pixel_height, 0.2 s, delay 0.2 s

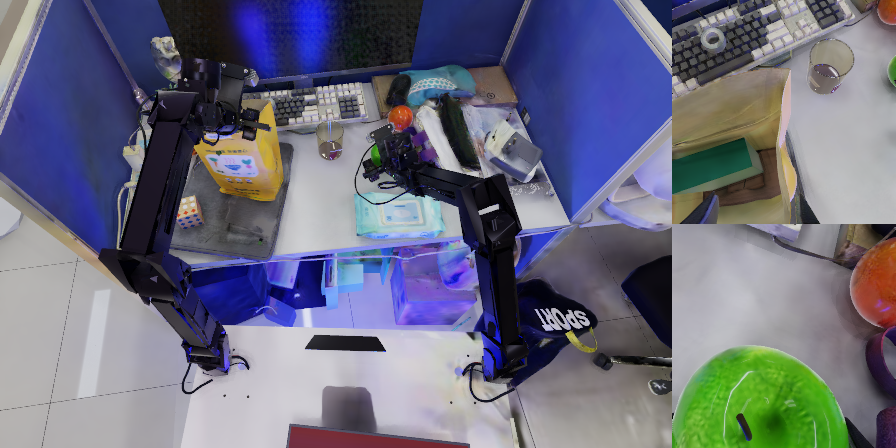R 128 894 722, -16 61 78, 90 -23 37, 75. L -195 636 610, 23 74 64, 94 -1 -34, 34. Camera 949, -1 87 49, 100 1 0

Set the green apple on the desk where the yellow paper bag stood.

R387154087502500501459 L238127334501503499501
